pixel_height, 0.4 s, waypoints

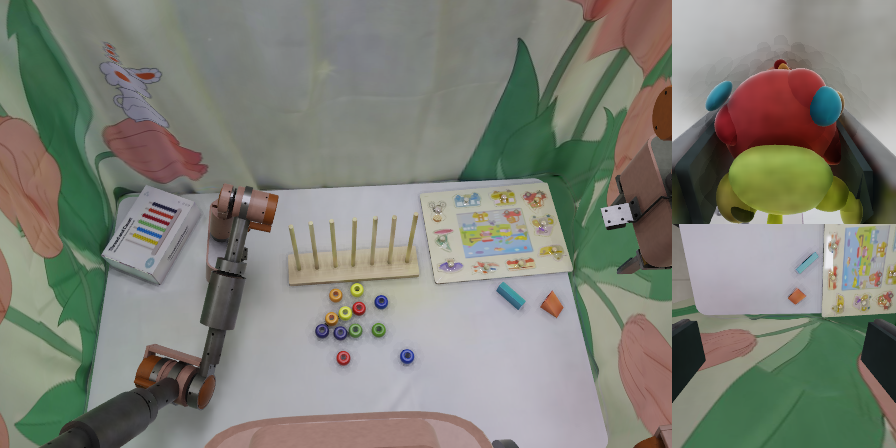R 388 760 371, -4 100 2, -3 -3 100, 78. L -279 1135 502, -25 97 -1, 4 0 -100, 36. Camera 1171, -2 88 47, 100 2 0

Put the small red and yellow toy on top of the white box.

R621241411500500500500 L212262076500500500464
